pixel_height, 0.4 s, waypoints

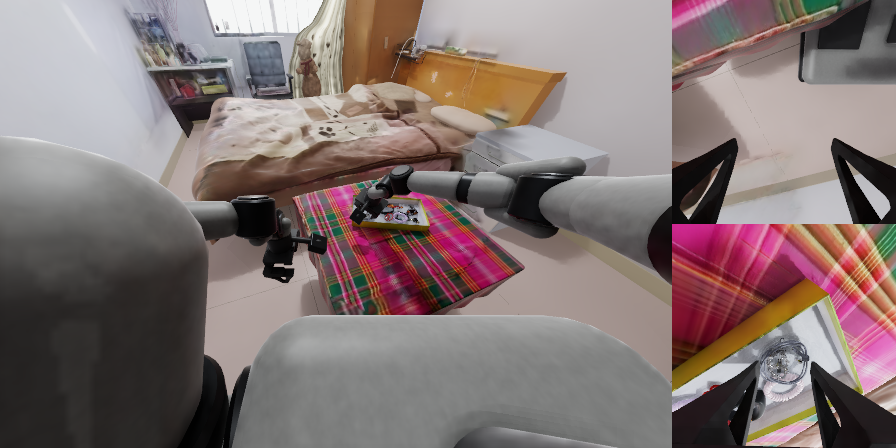R 127 511 531, -5 96 27, -79 -20 58, 50. L -125 454 266, 1 100 -4, 2 -4 -100, 89. Base. Camera 535, 1 73 68, 100 -1 0

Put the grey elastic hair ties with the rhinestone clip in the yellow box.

R366206062500499502502 L288265081500500500499 B500500500
